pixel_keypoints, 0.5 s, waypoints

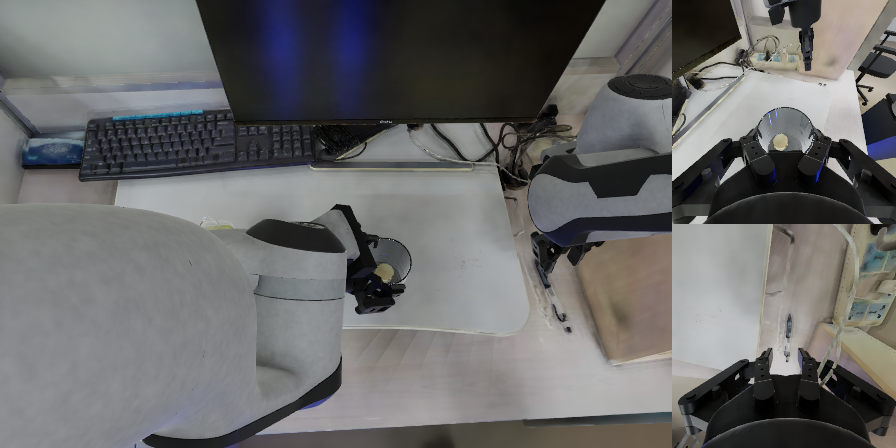R 368 58 748, 10 63 77, 96 -27 9, 40. L 78 64 705, 70 6 71, 35 84 -41, 73. Camera 803, 1 -42 -91

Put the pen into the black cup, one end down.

R740486530700561529736544530 L493562517556583525542534502
